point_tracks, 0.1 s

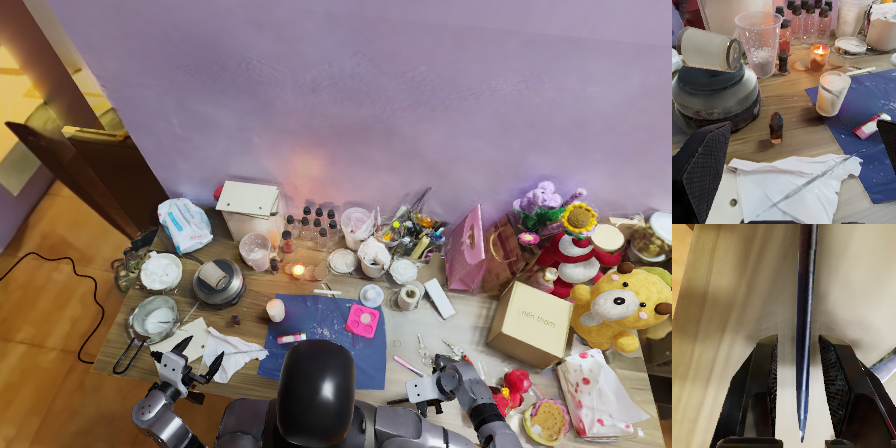R 216 431 986, -32 58 75, -19 -81 55, 21. L -298 280 909, 41 -57 71, 91 34 -24, 82. Camera 1080, 1 -54 -84
0: (449.0, 384.7, 0.896)
1: (425.9, 406.9, 0.974)
2: (420.7, 389.3, 0.997)
10: (168.3, 392.6, 0.823)
11: (224.3, 356.2, 0.896)
12: (187.3, 337.5, 0.921)

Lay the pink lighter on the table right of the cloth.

0: (448.5, 381.1, 0.879)
1: (424.0, 403.6, 0.957)
2: (418.8, 385.6, 0.980)
10: (168.3, 392.6, 0.823)
11: (224.3, 356.2, 0.896)
12: (187.2, 337.5, 0.921)
